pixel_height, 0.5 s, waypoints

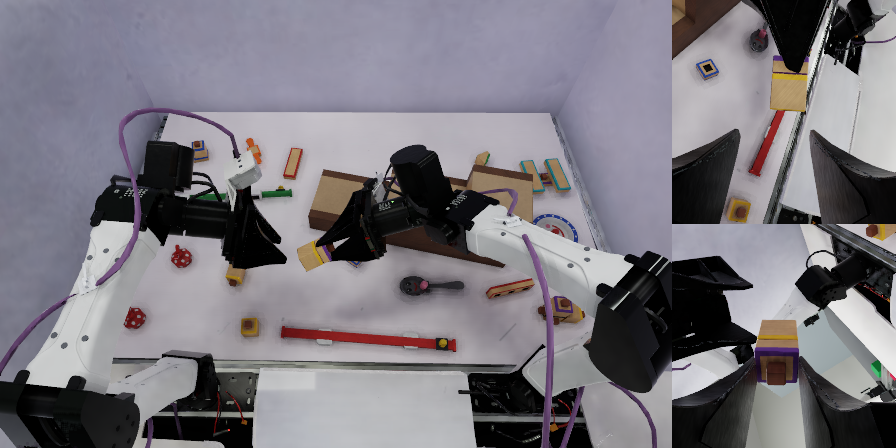R -26 595 306, -92 38 -7, 37 84 -40, 31. L -108 580 302, 92 39 10, 28 -44 -85, 56. Camera 836, -2 86 51, 100 2 0

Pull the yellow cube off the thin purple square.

R328241252504500503469 L279246267500502495499
